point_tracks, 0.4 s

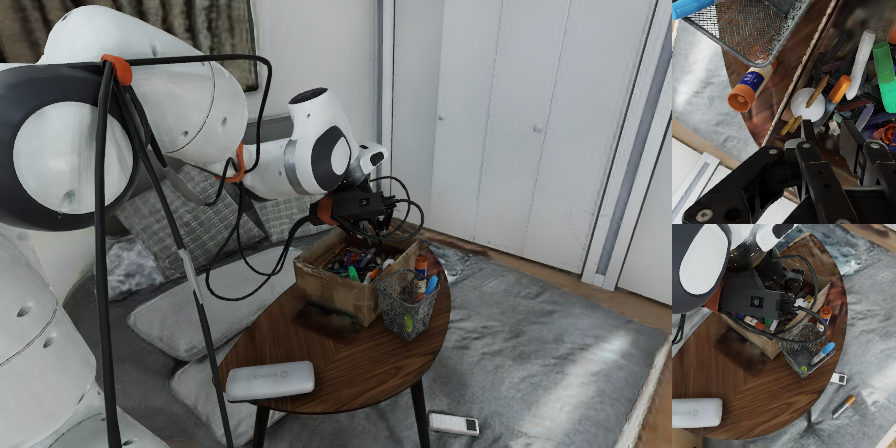R 83 31 851, 38 70 61, -91 16 38, 26. Camera 586, -5 -89 -46
0: (355.1, 197.2, 0.778)
1: (384.5, 237.1, 0.842)
2: (364.4, 240.1, 0.859)

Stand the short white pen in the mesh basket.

0: (347.4, 216.4, 0.798)
1: (376.6, 252.5, 0.865)
2: (359.0, 249.4, 0.892)
